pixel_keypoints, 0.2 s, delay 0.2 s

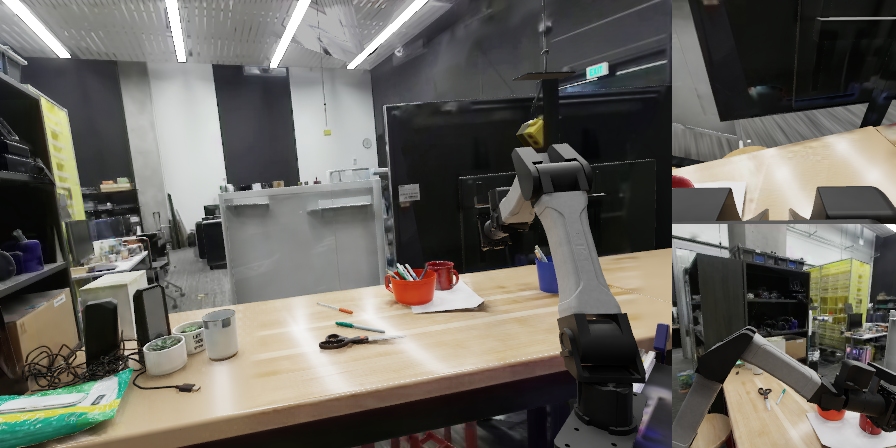R 474 75 1055, 14 18 97, 99 -9 -13, 17. Camera 359, -8 -99 -11

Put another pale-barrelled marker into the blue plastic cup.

R644517503622533499637531503
